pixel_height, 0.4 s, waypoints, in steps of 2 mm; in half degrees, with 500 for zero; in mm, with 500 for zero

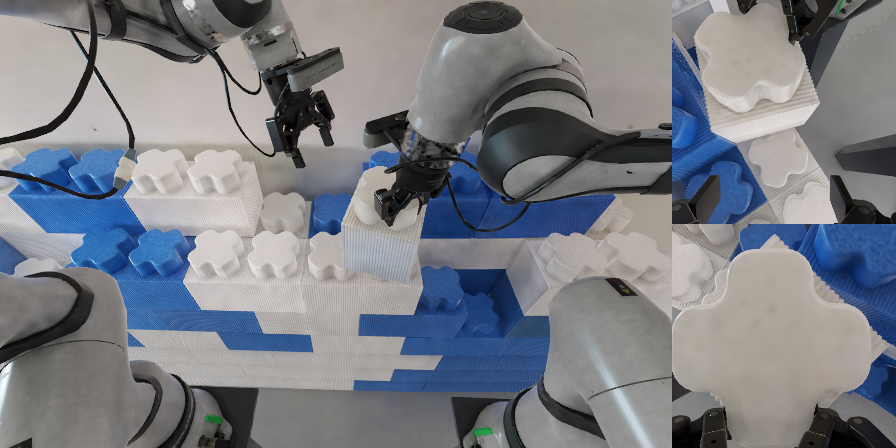R 118 445 422, -7 98 18, 90 -2 44, 57. L -44 383 521, 31 91 -27, -57 -5 -82, 90. Camera 1603, -1 74 67, 100 2 0

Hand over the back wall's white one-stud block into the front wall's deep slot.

R457223577500555502460 L310171600501444511500
